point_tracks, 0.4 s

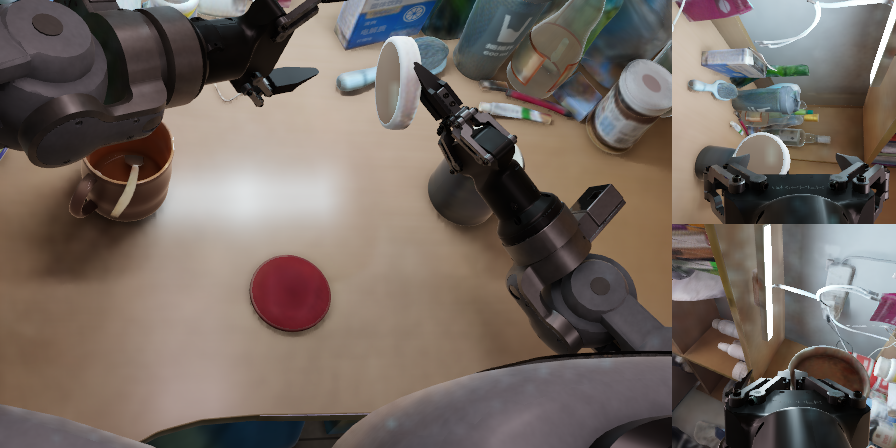R 81 -148 750, -61 -78 -13, -26 5 96, 6. L 4 -178 709, 70 -28 66, 44 -55 -71, 102. Camera 828, 25 -44 -86
0: (491.8, 168.8, 0.765)
1: (424.4, 68.3, 0.737)
2: (414.6, 74.6, 0.762)
10: (237.9, 47.4, 0.630)
11: (371.9, -20.4, 0.666)
12: (312.4, 76.3, 0.752)

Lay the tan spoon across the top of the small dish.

0: (478.2, 161.8, 0.740)
1: (395.7, 70.5, 0.703)
2: (389.3, 72.9, 0.723)
10: (238.1, 48.5, 0.630)
11: (372.0, -19.2, 0.666)
12: (312.2, 77.6, 0.752)
